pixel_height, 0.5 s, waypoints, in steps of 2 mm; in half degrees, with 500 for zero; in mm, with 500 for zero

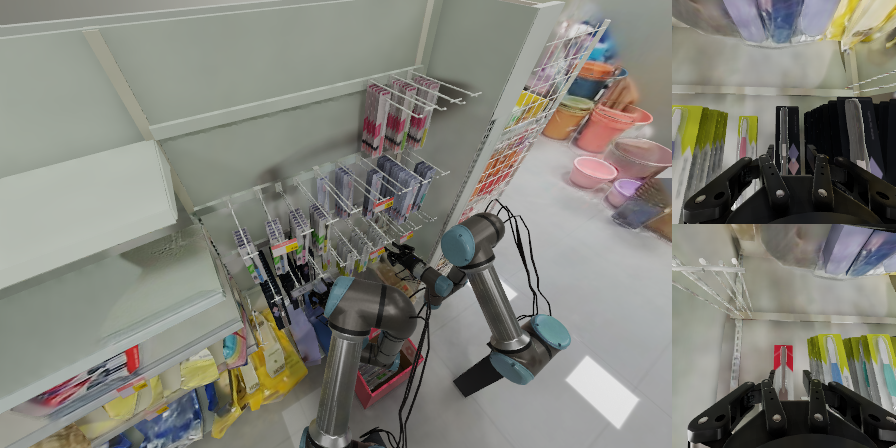R 257 1016 772, -58 17 80, -81 0 -59, 47. L -81 1019 577, -53 17 83, -84 1 -54, 56. Camera 1690, 0 74 67, 100 0 0

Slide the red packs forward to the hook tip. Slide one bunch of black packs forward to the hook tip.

R385241338500500500525 L313279336499500500516
